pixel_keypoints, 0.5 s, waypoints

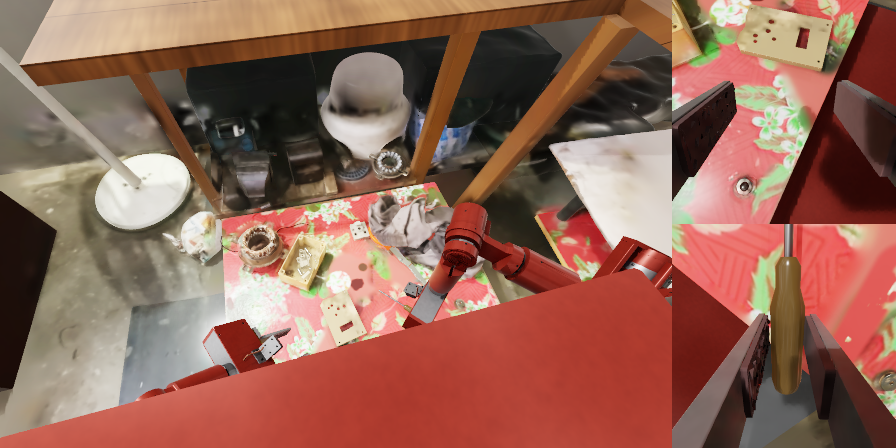R 196 212 751, 1 55 84, 57 -69 45, 20. L -89 256 675, 51 4 86, 63 66 -41, 60. Base. Head -14 57. Camera 806, 0 -54 -84

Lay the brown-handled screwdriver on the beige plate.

R537604502529635510536628494 L416709500468702502448660498 E500500
